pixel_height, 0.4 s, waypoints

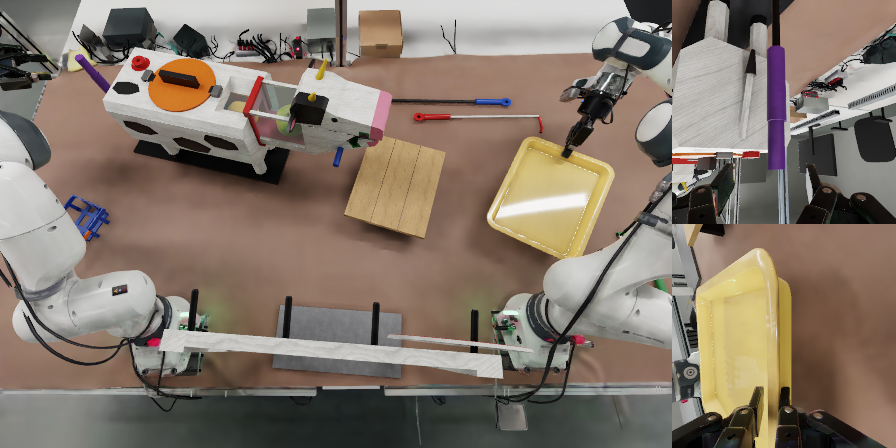R 682 890 556, -35 65 -68, 35 76 55, 14. L -787 672 705, 82 42 39, -42 -1 91, 59. Camera 1040, -2 94 35, 100 2 0

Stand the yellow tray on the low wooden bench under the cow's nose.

R551144172502438504487 L045066368500500500499
